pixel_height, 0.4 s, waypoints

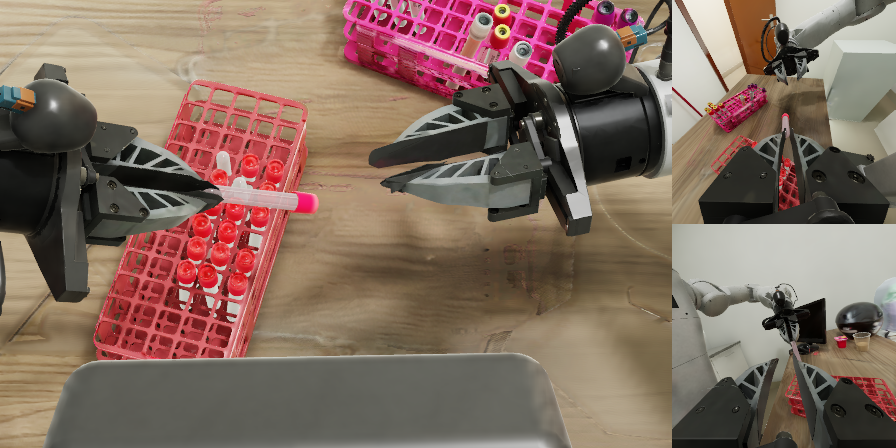R 44 600 334, -97 -1 -23, -22 29 93, 26. L -74 614 324, 82 55 19, 20 3 -98, 9. Camera 842, 1 90 44, 100 -1 0

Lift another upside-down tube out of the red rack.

R376173242 L182209237479485449491
